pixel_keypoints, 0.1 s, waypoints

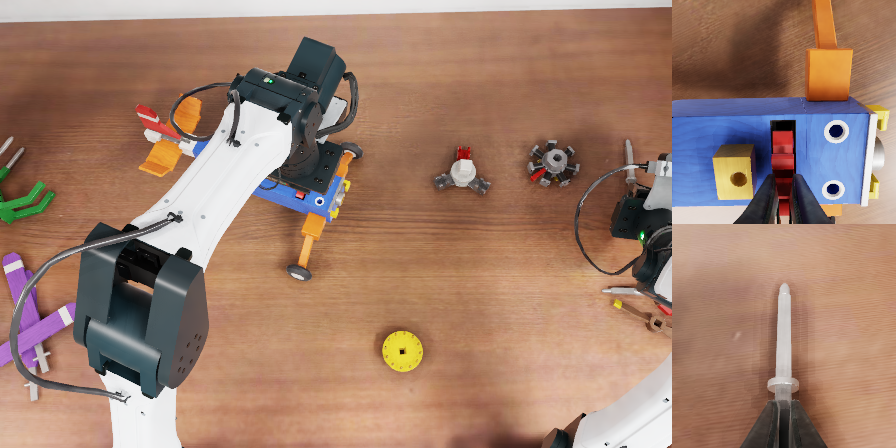R 455 -51 956, 9 -56 83, 99 12 -3, 7. L -44 -64 865, 6 22 97, 93 35 -13, 9. Camera 904, -1 -36 -93

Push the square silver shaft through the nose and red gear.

R824510476791438476805440476 L457388500475434501461427499
